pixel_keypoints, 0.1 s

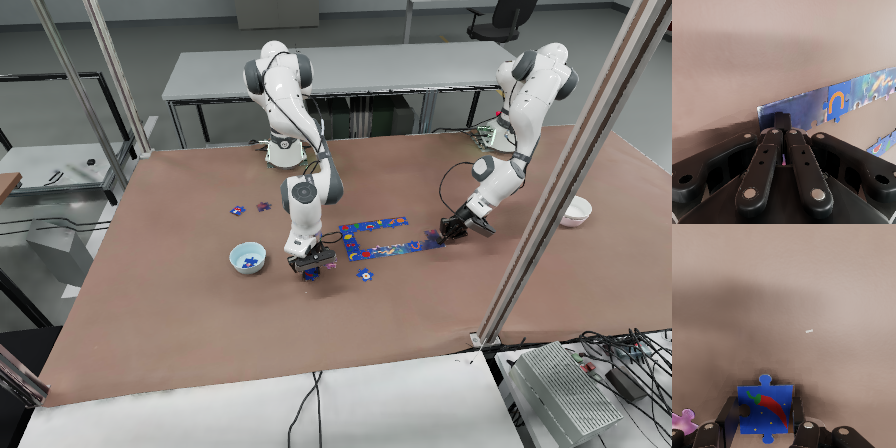R -86 159 1251, -1 71 71, -93 25 -26, 44. L 376 59 1364, -56 66 50, -81 -34 -47, 0. Camera 987, 0 -73 -68

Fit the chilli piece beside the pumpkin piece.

R483520504487558496480559507 L627493502602525504604526500
